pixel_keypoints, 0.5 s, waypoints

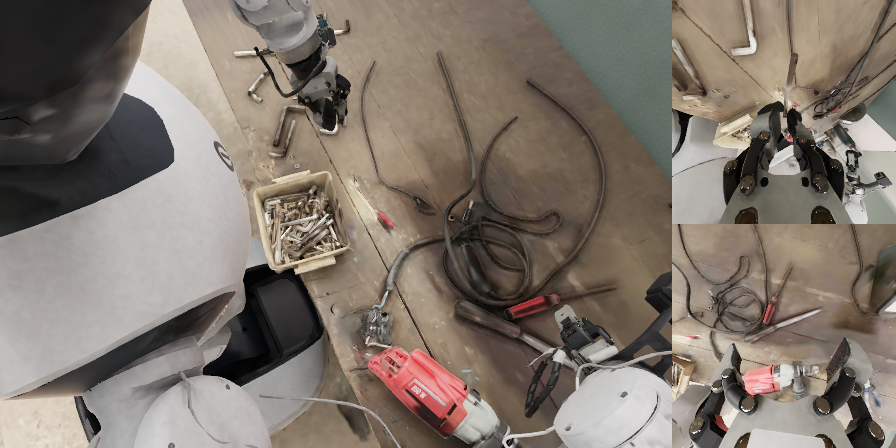R 331 155 536, 44 -7 90, 65 72 -26, 120. L 3 -188 766, 38 52 77, 92 -15 -36, 5. Camera 775, 0 -33 -94

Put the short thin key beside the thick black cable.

L482253573519322561510328558
